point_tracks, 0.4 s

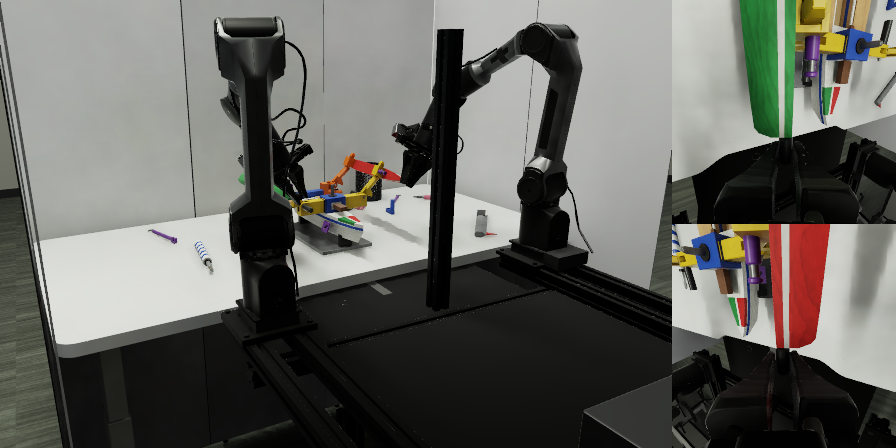R 162 -98 1326, -43 90 1, 77 36 53, 11. L -76 -57 1198, 44 76 48, 74 -61 28, 10. Camera 453, -1 -96 -29
0: (431.2, 131.9, 1.324)
1: (403.4, 177.6, 1.318)
2: (413.0, 183.0, 1.334)
10: (269.2, 147.8, 1.140)
11: (304.2, 191.7, 1.202)
12: (292.9, 200.7, 1.194)

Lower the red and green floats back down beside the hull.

0: (432.7, 153.7, 1.344)
1: (411.5, 202.2, 1.348)
2: (417.9, 204.5, 1.359)
10: (266.0, 173.4, 1.153)
11: (293.7, 221.4, 1.210)
12: (285.7, 226.4, 1.203)
